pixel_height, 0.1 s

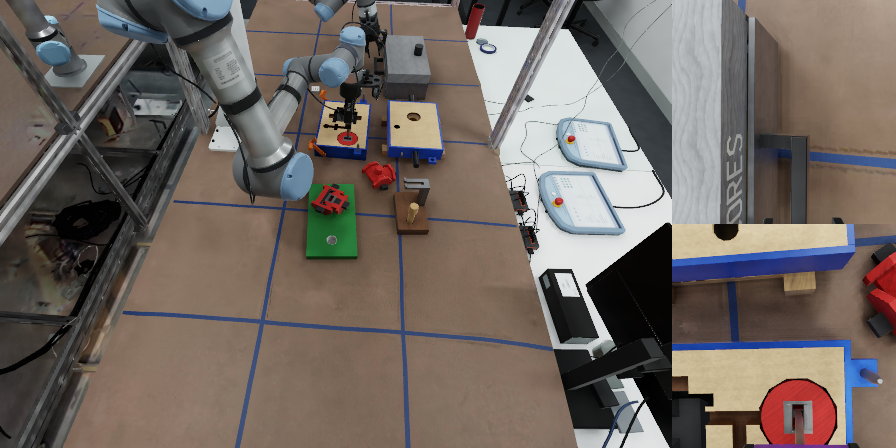R 57 848 1064, 0 100 0, -12 0 -99, 65. L 181 870 1559, 24 97 -1, -97 24 4, 42. Camera 986, 1 82 58, 100 -1 0

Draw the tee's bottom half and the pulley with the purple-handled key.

R349119148500500500459 L374054116500500500499
